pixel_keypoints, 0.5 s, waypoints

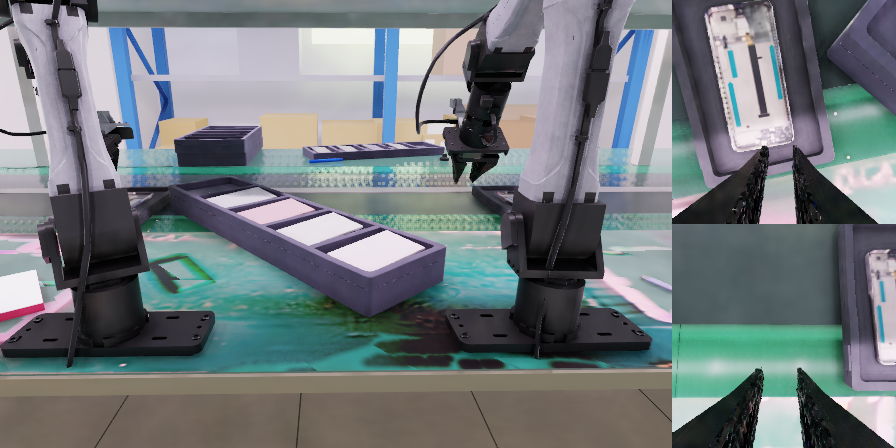R 242 -90 805, 0 65 76, 100 -1 1, 30. L -435 -75 810, 9 77 63, 98 4 -20, 23. Camera 263, 0 -95 -32

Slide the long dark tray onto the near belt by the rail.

R629346421603432431628431427 L261336438301429444287427448
